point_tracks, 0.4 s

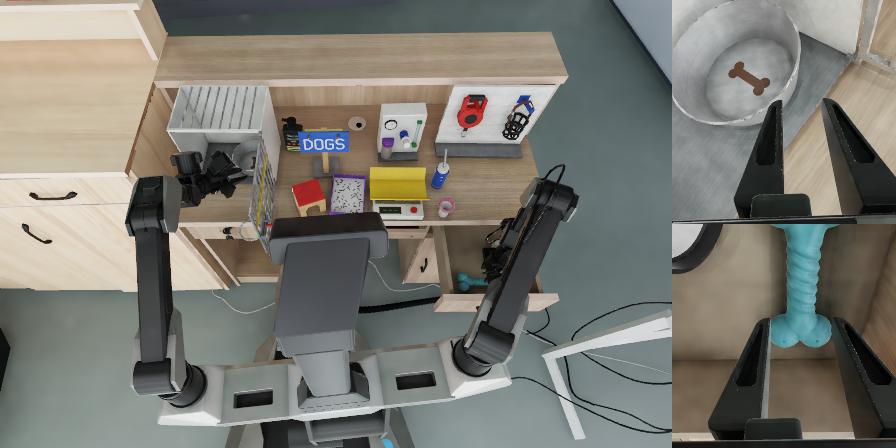R 443 148 1105, 1 45 89, -1 89 -45, 35. L -285 -149 1115, 62 -34 71, 61 78 -15, 23. Camera 997, -2 -46 -89
0: (500.8, 258.9, 0.998)
1: (483.7, 265.0, 1.117)
2: (486.9, 282.8, 1.092)
10: (206.5, 185.0, 1.030)
11: (245.2, 179.8, 1.111)
12: (237.0, 168.9, 1.118)

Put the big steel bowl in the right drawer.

0: (500.8, 258.9, 0.998)
1: (483.6, 265.0, 1.117)
2: (486.9, 282.8, 1.092)
10: (213.3, 182.9, 1.045)
11: (250.9, 177.9, 1.127)
12: (243.0, 167.3, 1.133)
